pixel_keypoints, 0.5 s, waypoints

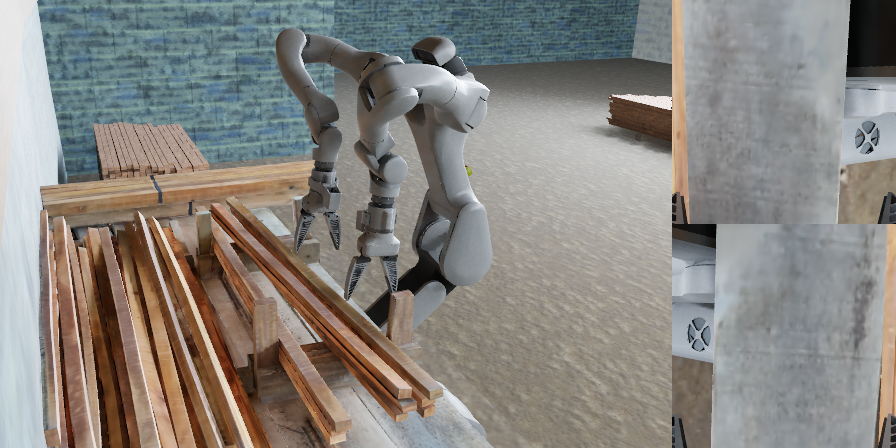R -57 70 2112, -9 95 31, -91 5 -42, 119. L 87 179 1811, -11 95 30, 91 -3 42, 119. Base. Camera 908, 0 -94 -34

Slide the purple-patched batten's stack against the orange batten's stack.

R484496507503550508458555506 L539559508558621508508628507 B500500500
